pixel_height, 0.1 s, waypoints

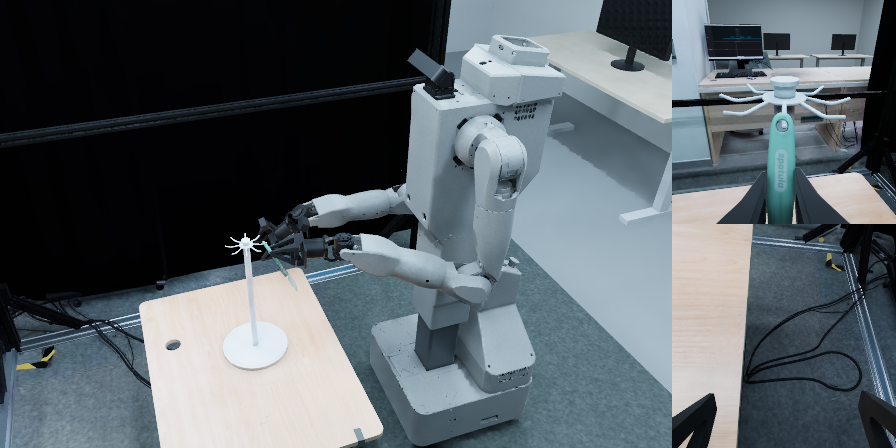R -277 1355 1813, -77 61 -17, -32 -14 94, 89. L -182 1069 1422, -98 -5 -18, -18 -1 98, 17. Base. Camera 1447, 0 56 83, 100 0 0

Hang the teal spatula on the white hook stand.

R261250092 L273251380500501502483 B500500500
